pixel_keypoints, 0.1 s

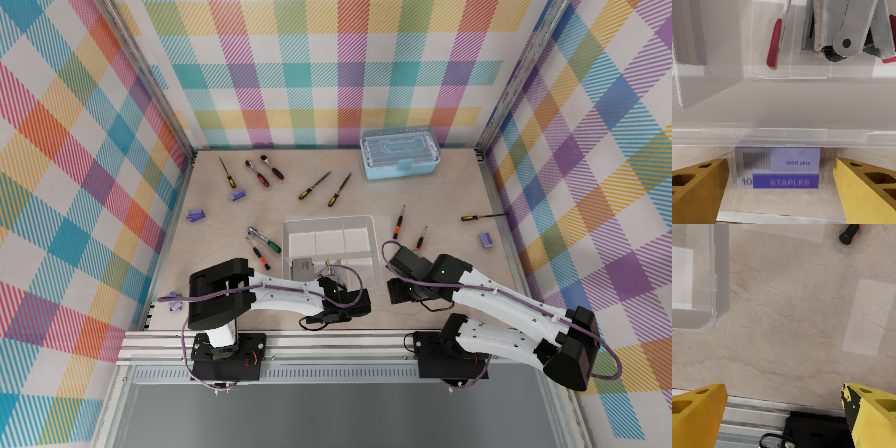R 200 180 869, -3 28 96, 99 -15 8, 75. L -23 255 931, -3 30 95, 99 -9 5, 68. Camera 950, -1 -51 -86

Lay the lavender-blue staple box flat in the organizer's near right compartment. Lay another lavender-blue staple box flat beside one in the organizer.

R586593500554603500591595500 L493626503510627502477633502
